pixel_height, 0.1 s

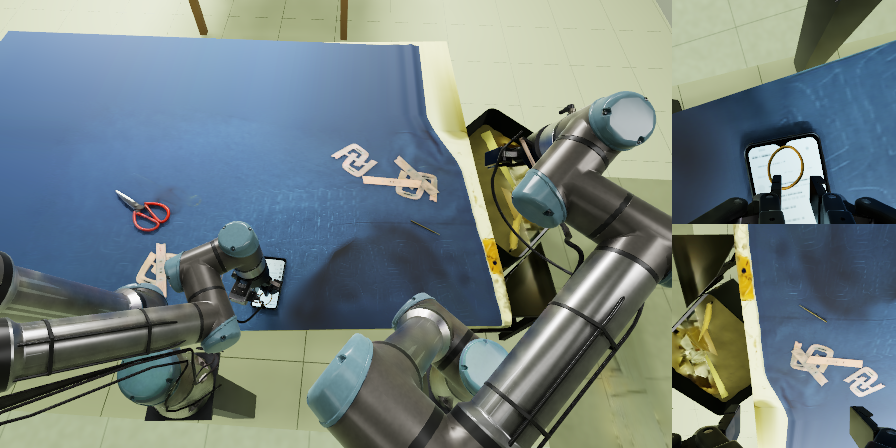R 365 640 499, -2 89 46, -100 -2 -1, 88. L -205 1012 355, -1 100 -1, -95 0 30, 26. Camera 1059, 0 87 49, 100 0 0

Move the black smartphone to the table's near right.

L254269055501475500499
